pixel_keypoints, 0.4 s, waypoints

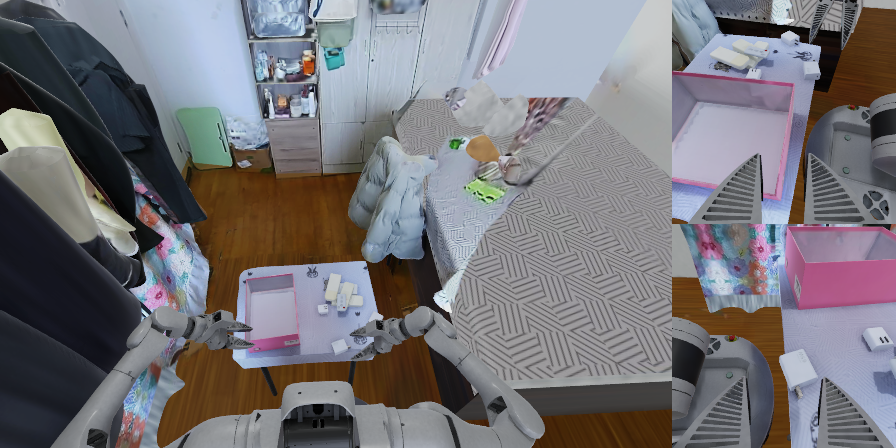R 68 462 1209, -67 47 57, 0 -77 64, 80. L -311 406 1151, 57 38 73, 31 72 -62, 51. Camera 1281, 1 -68 -73

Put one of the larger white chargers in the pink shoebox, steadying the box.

R530646535516688528508656520 L388652512414677507414654504
